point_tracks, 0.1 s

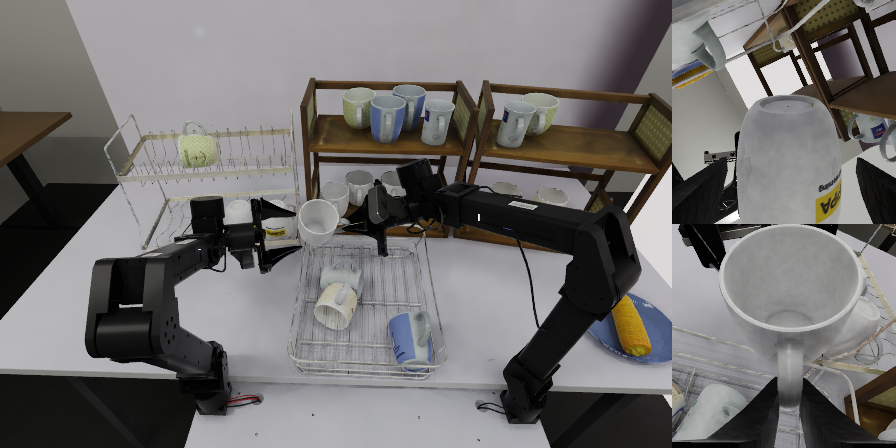R 27 3 790, -87 23 44, -1 -89 46, 13. L -92 15 793, 95 -10 29, -21 -90 39, 81. Camera 704, 0 -76 -65
0: (400.4, 211.7, 0.737)
1: (348.6, 232.2, 0.782)
2: (348.2, 218.7, 0.797)
10: (237.4, 236.8, 0.758)
11: (290.1, 210.4, 0.813)
12: (297.8, 252.2, 0.773)

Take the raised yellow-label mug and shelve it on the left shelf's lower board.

0: (407.9, 210.4, 0.751)
1: (360.4, 224.4, 0.821)
2: (362.3, 217.5, 0.831)
10: (228.2, 230.8, 0.745)
11: (281.8, 203.2, 0.795)
12: (289.2, 244.7, 0.773)
